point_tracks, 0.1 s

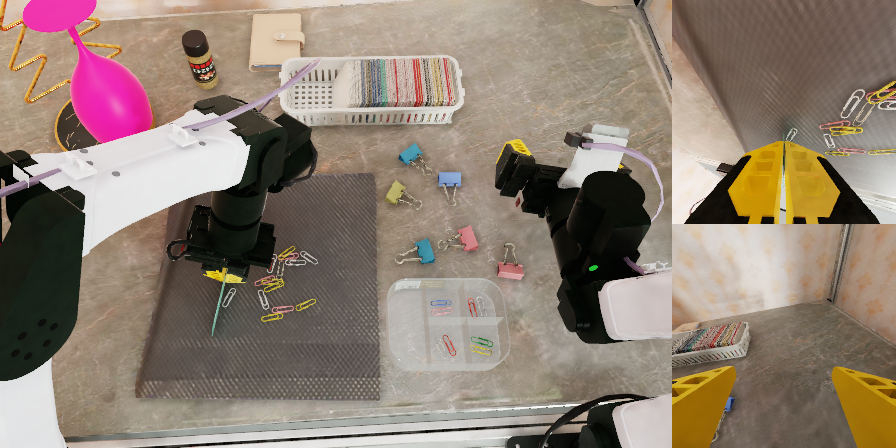R 284 -90 711, 7 -75 66, 99 14 5, 93. L -142 63 707, -24 59 77, 97 21 14, 1. Camera 703, -1 -45 -89
0: (574.5, 223.4, 0.631)
1: (512.2, 147.9, 0.708)
2: (596.6, 160.7, 0.713)
10: (235.4, 216.9, 0.615)
11: (234.2, 274.6, 0.709)
12: (218.3, 271.4, 0.706)

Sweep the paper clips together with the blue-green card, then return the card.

0: (574.5, 223.3, 0.631)
1: (512.3, 147.7, 0.708)
2: (596.6, 160.5, 0.713)
10: (262.8, 216.6, 0.611)
11: (267.9, 277.4, 0.704)
12: (252.4, 275.2, 0.703)
